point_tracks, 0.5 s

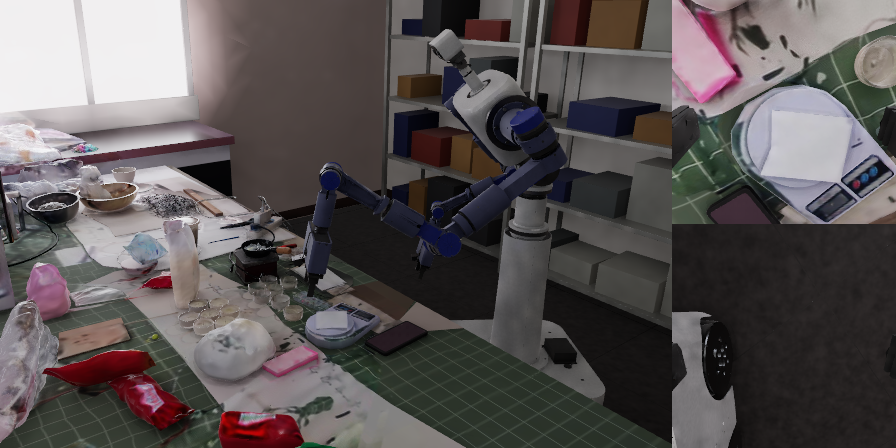R 364 209 2655, -24 91 35, -1 -36 93, 82. L -70 156 1569, -20 93 31, -13 -34 93, 82. Base. Head 0 41. Camera 839, 0 -94 -34
0: (427.1, 247.3, 2.613)
1: (420.8, 277.0, 2.607)
2: (417.6, 266.9, 2.702)
10: (317.9, 241.7, 1.531)
11: (307.4, 276.1, 1.616)
12: (310.9, 293.2, 1.521)
base: (0.000, 0.000, 0.000)
head: (0.000, 0.709)

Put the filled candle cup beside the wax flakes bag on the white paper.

0: (427.1, 247.3, 2.613)
1: (420.8, 276.9, 2.608)
2: (417.7, 266.9, 2.702)
10: (317.8, 241.6, 1.531)
11: (307.3, 276.1, 1.615)
12: (310.9, 293.1, 1.521)
base: (0.023, 0.006, -0.034)
